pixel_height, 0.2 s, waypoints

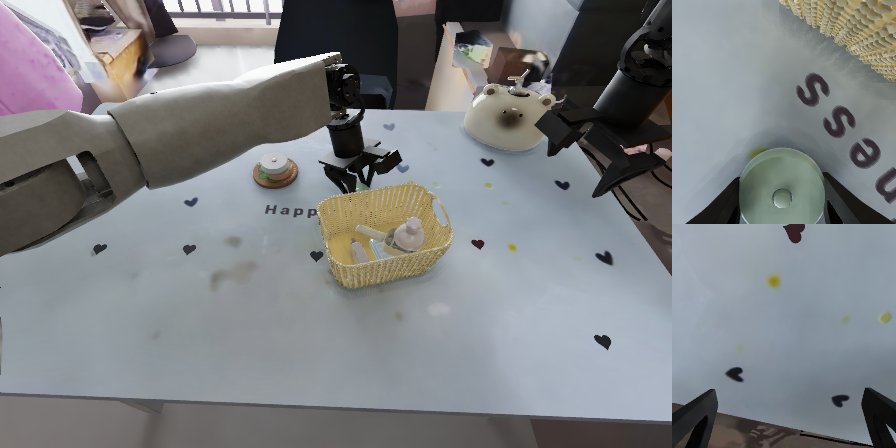R 355 330 369, 0 100 0, -28 0 96, 89. L 45 478 471, 22 96 -20, -69 1 -72, 47. Base. Head 0 51. Camera 492, 0 78 63, 100 0 0

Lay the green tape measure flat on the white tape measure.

R577169162500500500500 L358191014499500501481 B500500500 E500500
